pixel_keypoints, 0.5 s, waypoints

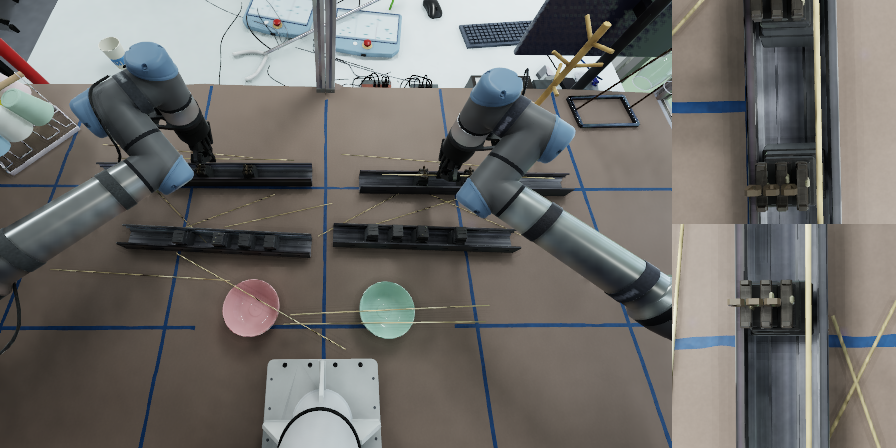R 290 -136 831, -2 37 93, -1 93 -37, 2. L -347 -182 832, -3 37 93, 0 -93 37, 3. Camera 808, 2 -37 -93

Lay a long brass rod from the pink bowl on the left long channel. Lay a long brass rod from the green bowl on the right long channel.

R616397535599431528600437532 L362371533378407527378413530
